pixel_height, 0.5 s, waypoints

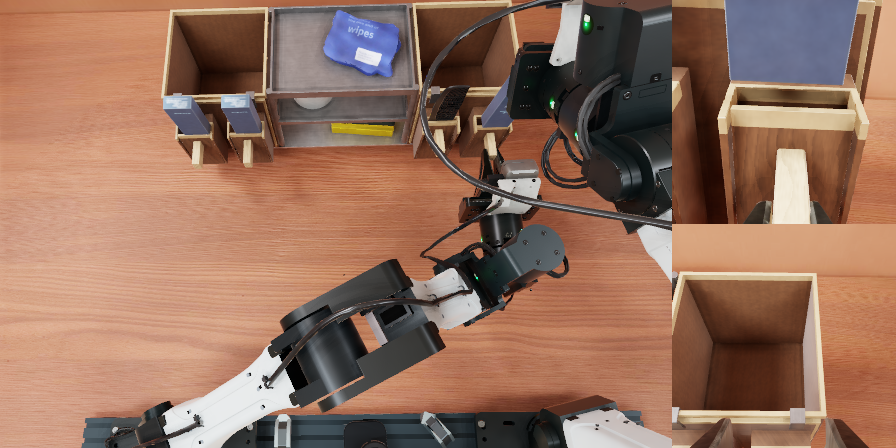R 213 465 346, 0 58 82, 100 -1 1, 34. L 214 664 322, -2 4 100, 100 -3 2, 11. Camera 783, -2 95 32, 100 2 0

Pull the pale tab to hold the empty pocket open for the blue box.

R538063311500499501466 L491172106499500502497
